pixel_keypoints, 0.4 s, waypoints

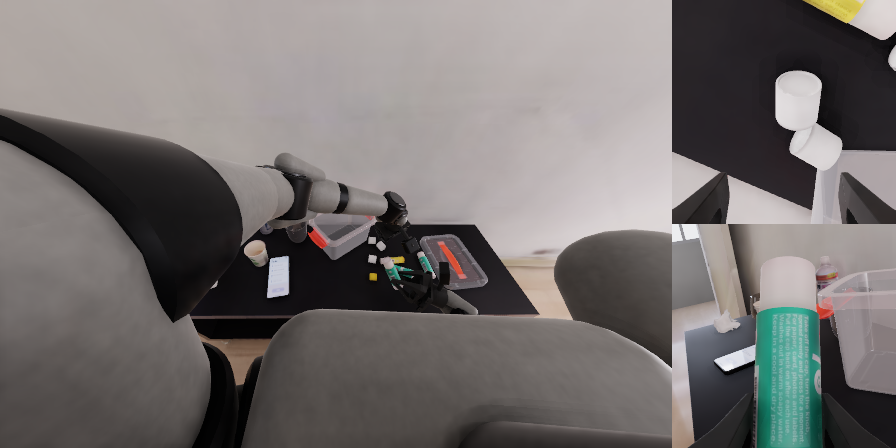R 174 155 543, -91 -38 17, 37 -54 76, 29. L 187 41 699, -1 47 88, -86 44 -24, 48. Base. Camera 623, 0 -70 -72

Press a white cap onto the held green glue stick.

R600608502559584518560576478 L558496515543524515555513511 B500500500
